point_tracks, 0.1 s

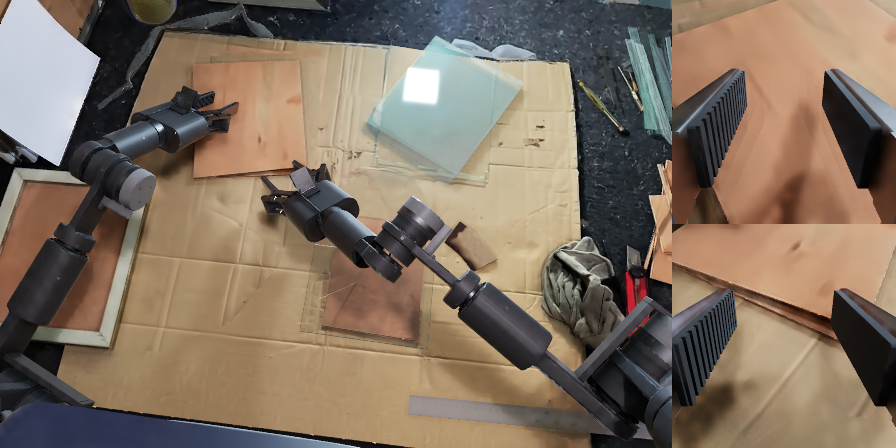R -92 -82 1072, -45 -40 80, 85 -48 24, 52. L -206 -216 1137, 39 -39 83, 88 42 -21, 42. Camera 975, 0 -44 -90
0: (311.5, 201.8, 0.976)
1: (263.3, 185.6, 1.064)
2: (300.3, 165.9, 1.081)
10: (181.9, 121.0, 1.037)
11: (235.8, 110.3, 1.131)
12: (206.7, 97.2, 1.144)

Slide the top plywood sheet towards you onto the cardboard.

0: (311.1, 201.5, 0.979)
1: (262.5, 185.4, 1.066)
2: (300.4, 165.3, 1.083)
10: (183.0, 121.5, 1.041)
11: (237.3, 110.9, 1.134)
12: (207.5, 97.5, 1.148)
